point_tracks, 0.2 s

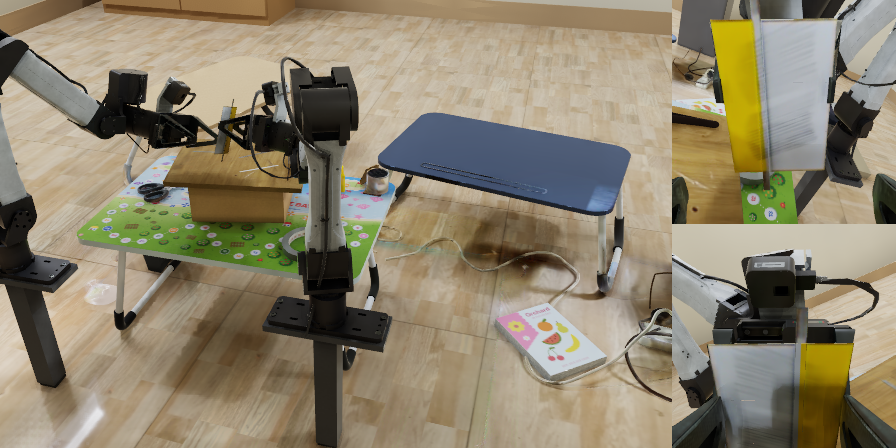R -202 -191 1283, -94 -24 24, 28 -14 95, 60. L -264 -169 1305, 93 26 -25, -29 13 -95, 94. Camera 1037, 0 -85 -53
0: (289.2, 138.7, 1.254)
1: (223.4, 125.8, 1.246)
2: (241.0, 126.0, 1.321)
10: (150.4, 125.0, 1.335)
11: (188.2, 138.8, 1.251)
12: (215.9, 138.4, 1.359)

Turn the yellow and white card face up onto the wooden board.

0: (289.2, 138.7, 1.254)
1: (224.1, 125.9, 1.248)
2: (240.4, 126.0, 1.319)
10: (158.7, 123.0, 1.328)
11: (198.0, 137.2, 1.246)
12: (224.2, 137.1, 1.354)
